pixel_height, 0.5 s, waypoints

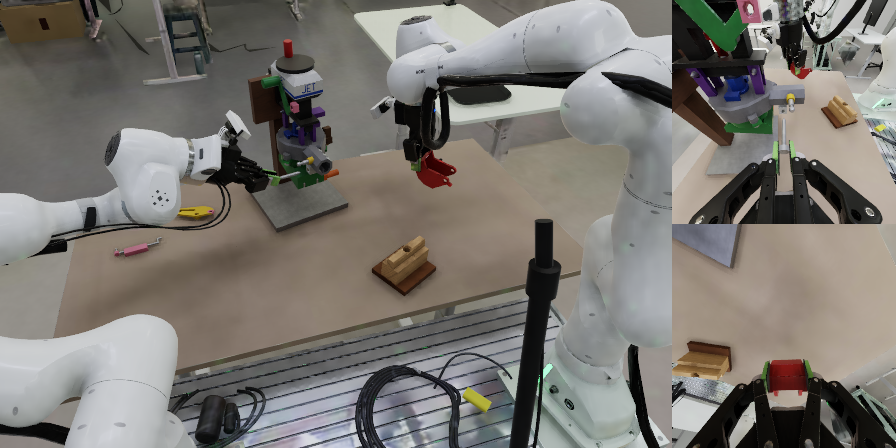R 213 691 1015, 13 99 -5, 53 -2 85, 55. L -143 644 883, 75 51 42, 48 0 -87, 19. Camera 834, 0 66 75, 100 0 0

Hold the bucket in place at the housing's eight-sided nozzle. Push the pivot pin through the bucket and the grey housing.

R414175136506434493460 L273178190500500500481
